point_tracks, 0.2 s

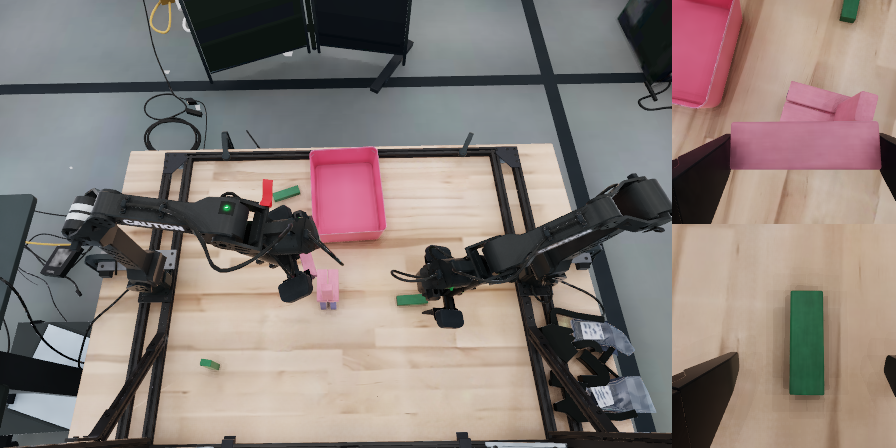R 206 164 1006, -46 40 79, -6 -90 42, 79. L -64 73 871, 44 26 86, 29 87 -41, 73. Camera 1036, -1 -42 -91
0: (459.6, 279.0, 0.911)
1: (427.7, 315.6, 0.985)
2: (421.3, 274.1, 1.027)
10: (270.6, 247.2, 0.768)
11: (310.4, 281.3, 0.852)
12: (298.6, 239.8, 0.891)

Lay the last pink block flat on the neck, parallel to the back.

0: (459.7, 279.0, 0.911)
1: (427.7, 315.7, 0.985)
2: (421.3, 274.0, 1.027)
10: (279.6, 255.8, 0.748)
11: (315.9, 293.9, 0.827)
12: (314.3, 253.8, 0.862)
